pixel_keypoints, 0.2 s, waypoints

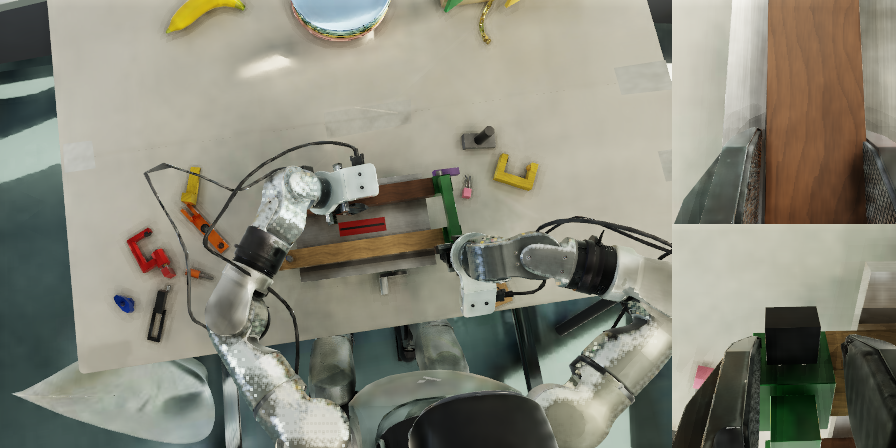R 192 41 743, -4 -1 100, -99 14 -4, 28. L 44 -44 771, 64 2 77, 15 98 -15, 30. Camera 833, 0 -16 -99

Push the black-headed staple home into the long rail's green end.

R644547502634535501603541502 L480453500529489498524436501
